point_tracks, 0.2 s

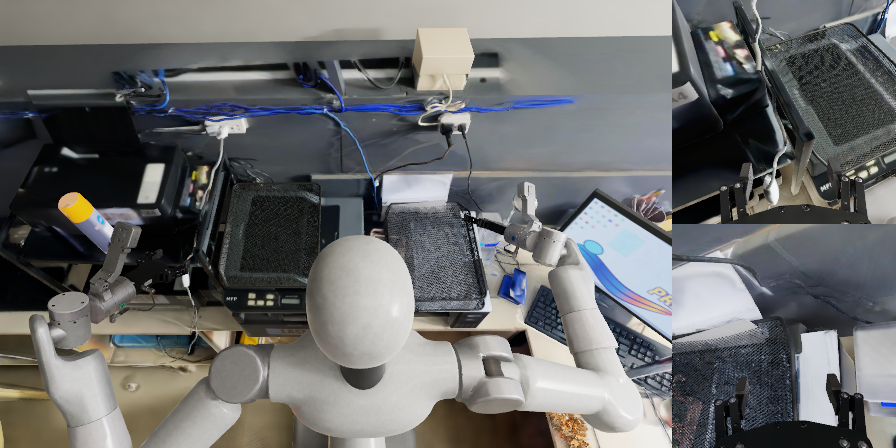R 430 -12 1195, -37 -27 89, 89 16 42, 71. L -382 83 912, 31 -34 89, 93 29 -21, 71. Camera 1277, -2 -54 -84
0: (507.5, 231.4, 1.088)
1: (466.3, 217.5, 1.176)
2: (488.4, 222.3, 1.214)
10: (131.2, 284.6, 0.806)
11: (187.8, 266.1, 0.902)
12: (154.9, 253.9, 0.922)

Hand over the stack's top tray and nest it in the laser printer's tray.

0: (504.7, 230.3, 1.100)
1: (468.9, 217.6, 1.195)
2: (481.6, 220.4, 1.217)
